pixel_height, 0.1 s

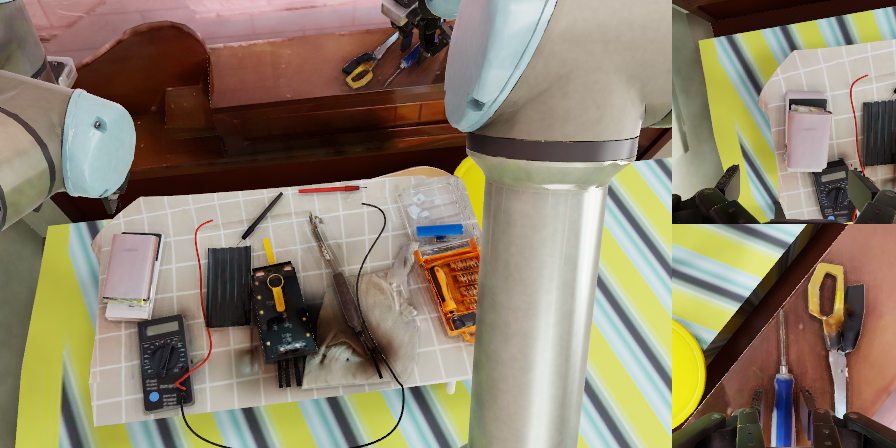R 159 811 697, 0 100 -1, -72 0 69, 33. L -302 663 317, -1 98 -20, 100 0 -4, 87. Camera 840, 2 91 41, 100 -3 0

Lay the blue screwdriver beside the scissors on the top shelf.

R419040071501500500499 L077207177500500500501
